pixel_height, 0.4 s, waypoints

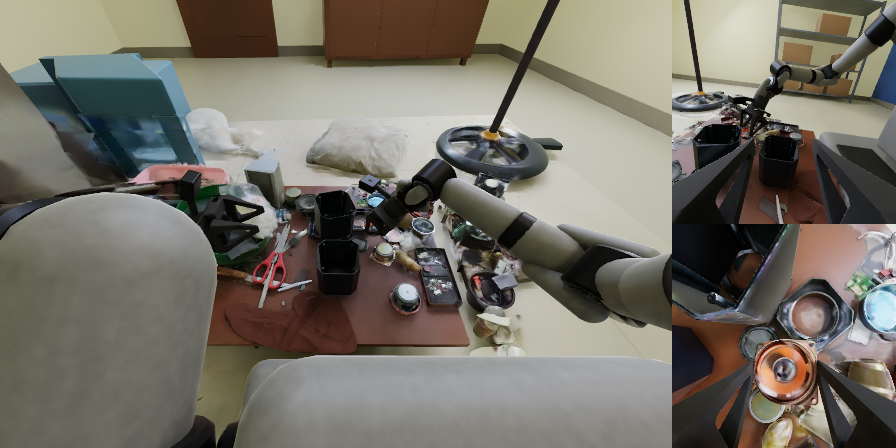R 112 507 496, -39 88 29, 62 1 78, 64. L -155 353 356, 99 -9 7, 6 -12 -99, 60. Base. Camera 578, 0 72 70, 100 -1 0

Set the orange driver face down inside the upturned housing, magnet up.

R375223083505496514481 L281214224493507497501 B500500499
